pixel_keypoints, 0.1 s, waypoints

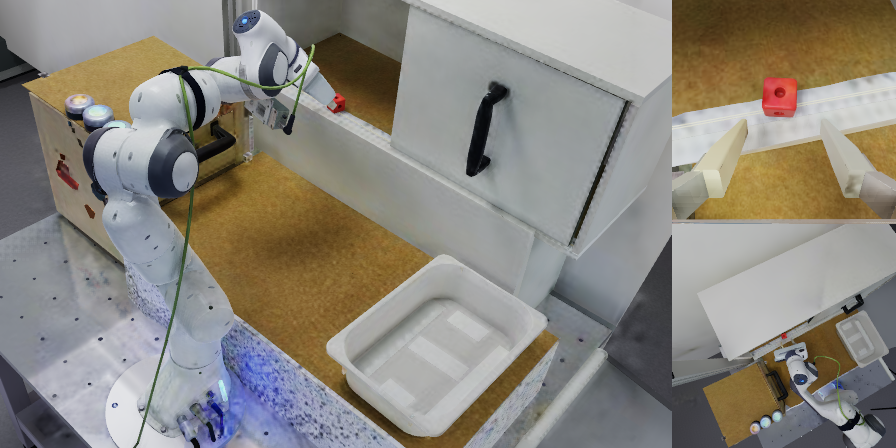R -30 -308 1809, 47 34 81, 60 56 -58, 66. Camera 1437, 6 -75 -66

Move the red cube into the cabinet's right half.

R472280514485304514506329512
